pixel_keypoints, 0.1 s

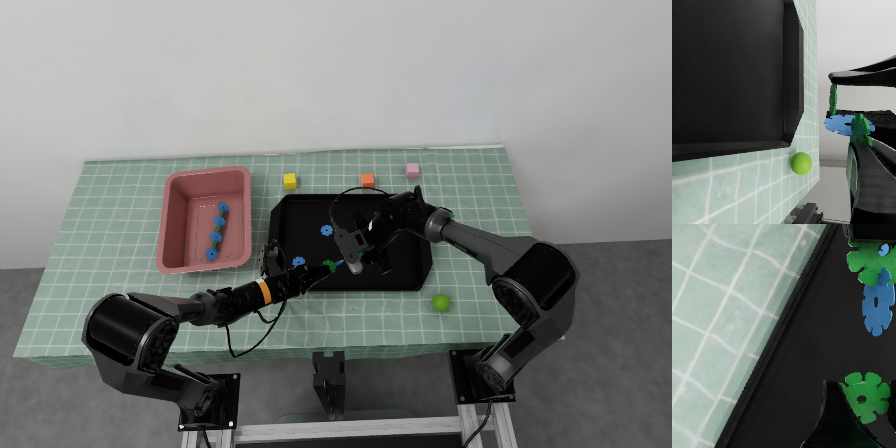R 53 70 892, -30 44 85, -44 -85 29, 32. L -29 105 853, 84 -25 48, 32 -48 -82, 1. Camera 932, -1 -49 -87

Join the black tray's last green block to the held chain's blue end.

R543514499525559498516534496 L437598500488569503486572497
